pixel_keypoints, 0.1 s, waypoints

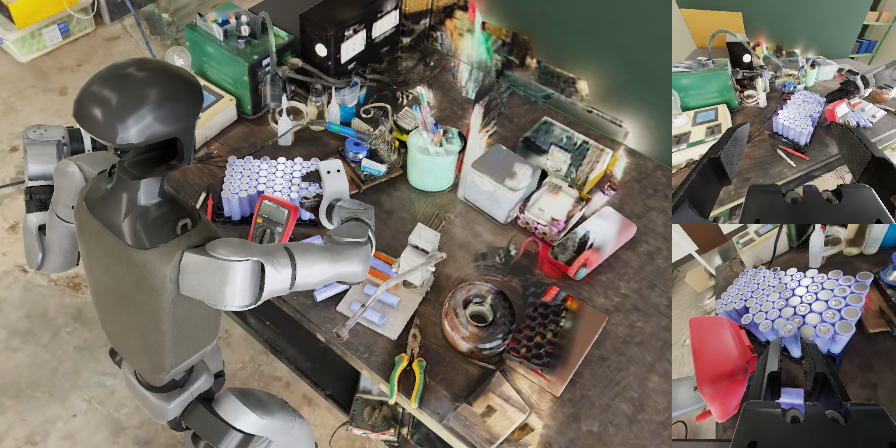R -52 -44 1282, -50 -22 84, 87 -16 47, 17. L -334 -159 1198, 87 -16 46, 44 66 -60, 82. Camera 1030, 0 -64 -76

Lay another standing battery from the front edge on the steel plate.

R513471453479485466489481459 L241376500
